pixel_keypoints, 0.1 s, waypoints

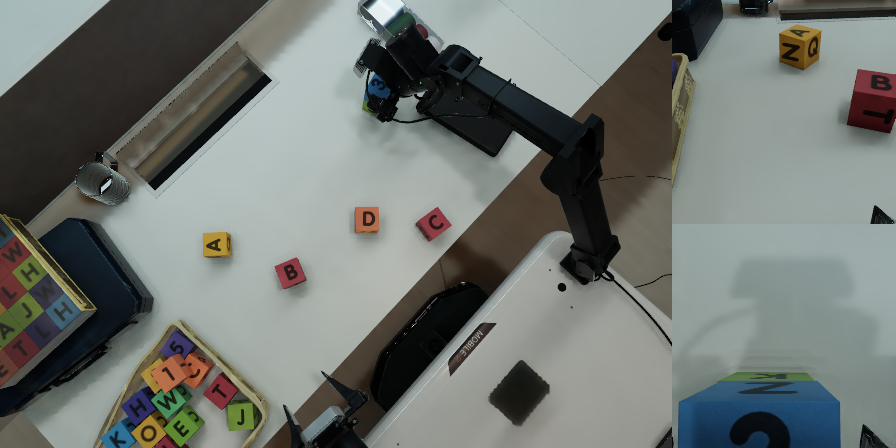R 94 -285 1033, -42 -9 90, 49 -86 14, 75. L -55 315 910, -63 -68 36, 76 -64 12, 88. Camera 1059, 0 -16 -99

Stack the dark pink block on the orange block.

R583285481539329482562269483 L512833500
